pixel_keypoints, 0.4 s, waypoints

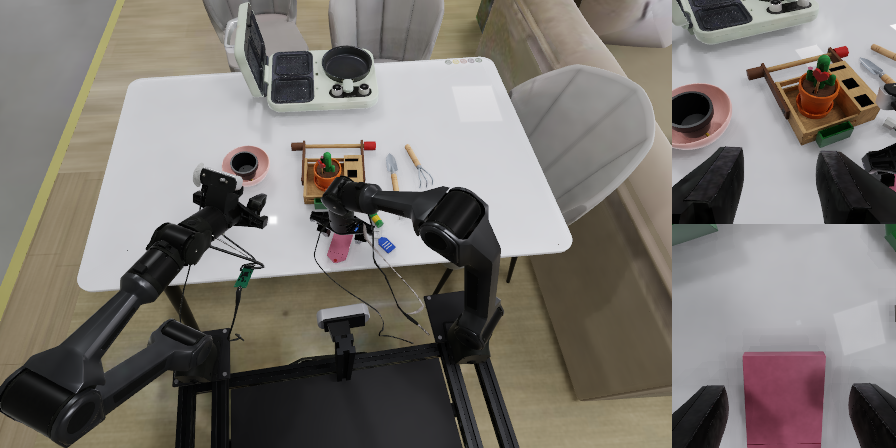R 17 29 966, 4 40 91, 96 23 -14, 64. L -180 -59 790, 33 -42 84, 92 34 -19, 38. Camera 885, -1 -50 -87

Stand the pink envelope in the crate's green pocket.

R506492523493515520520526522 L380494500427466499401450501
